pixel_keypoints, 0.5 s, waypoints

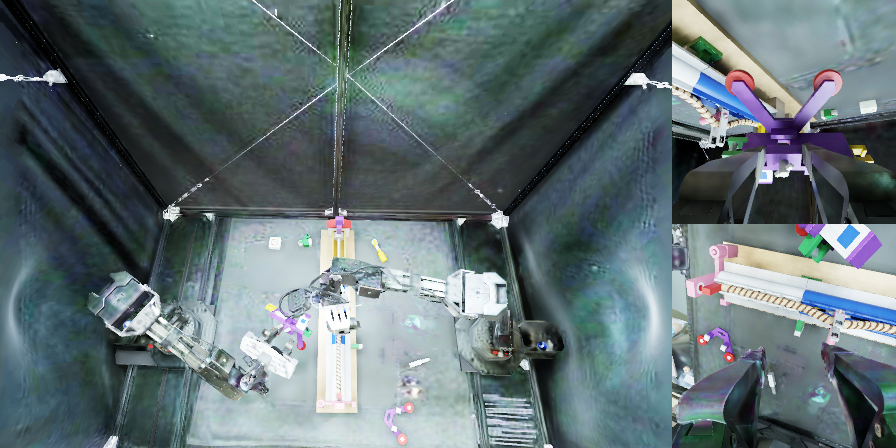R -2 249 963, -4 72 70, -19 -69 70, 42. L -132 294 1022, 35 -29 89, -88 -44 20, 30. Camera 1216, 2 -45 -89

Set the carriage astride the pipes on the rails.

R505615474499679462500642475 L440753453463693438470698443
